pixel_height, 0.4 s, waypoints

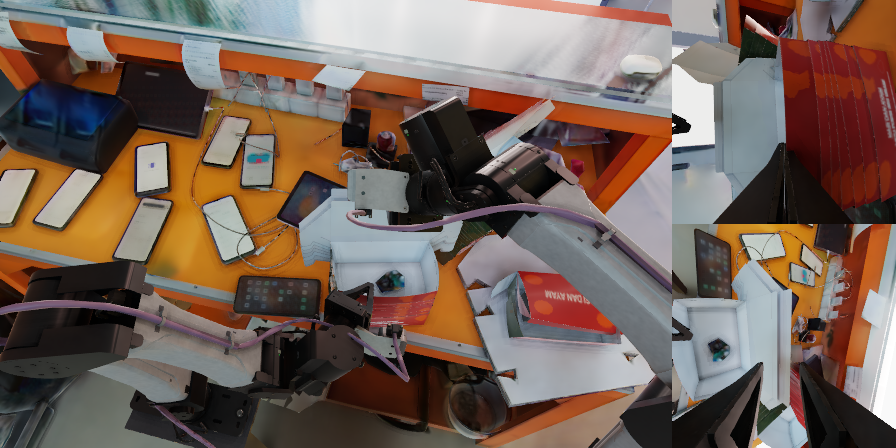R 87 512 396, -32 77 55, 2 -58 82, 37. L 52 652 307, 50 25 83, -6 97 -25, 0. Camera 812, 0 83 56, 100 0 0

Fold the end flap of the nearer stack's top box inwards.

R385194283500500500499 L367291156500501502500
